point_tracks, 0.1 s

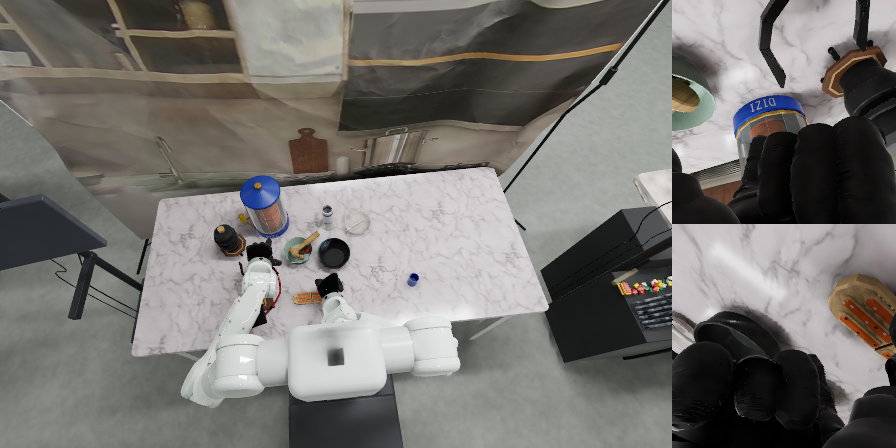R -32 262 1349, -12 48 87, 7 88 -48, 63, tips -22 -120 206, -22 -189 196, -12 -132 120, 20 -127 119, 24 -145 107. L -260 131 1342, 30 29 91, -57 -71 41, 72, tips -43 112 215, -33 198 202, -15 134 118, 3 130 109, 11 131 104. Camera 1367, -3 -48 -88
0: (330.8, 281.6, 1.245)
1: (327.0, 281.8, 1.369)
2: (328.3, 302.8, 1.329)
3: (-0.022, -0.120, 0.206)
4: (-0.022, -0.189, 0.196)
5: (-0.012, -0.132, 0.120)
6: (0.020, -0.127, 0.119)
7: (0.024, -0.145, 0.107)
10: (252.0, 251.4, 1.233)
11: (262.5, 249.5, 1.361)
12: (274.1, 267.4, 1.323)
13: (-0.043, 0.112, 0.215)
14: (-0.033, 0.198, 0.202)
15: (-0.015, 0.134, 0.118)
16: (0.003, 0.130, 0.109)
17: (0.011, 0.131, 0.104)

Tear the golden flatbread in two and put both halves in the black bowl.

0: (330.9, 281.6, 1.245)
1: (327.0, 281.5, 1.370)
2: (328.4, 303.2, 1.329)
10: (261.9, 265.1, 1.232)
11: (273.4, 263.1, 1.358)
12: (281.1, 283.4, 1.317)
